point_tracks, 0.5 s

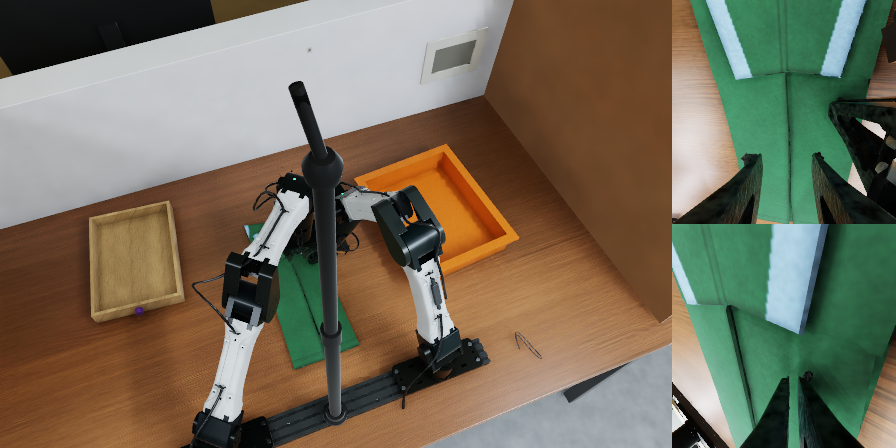R -61 92 1330, -54 63 56, 77 9 64, 5. L -97 78 1262, -12 61 79, 93 -21 30, 34. Camera 1187, 0 -54 -84
0: (337.3, 230.9, 1.262)
1: (308.3, 259.6, 1.322)
2: (316.0, 260.0, 1.338)
10: (299.4, 226.1, 1.168)
11: (307.0, 253.2, 1.271)
12: (285.8, 258.3, 1.254)

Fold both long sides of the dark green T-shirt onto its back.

0: (339.4, 224.2, 1.241)
1: (310.6, 254.0, 1.302)
2: (318.3, 254.3, 1.317)
10: (275.7, 218.6, 1.141)
11: (284.8, 244.4, 1.247)
12: (262.5, 249.7, 1.231)
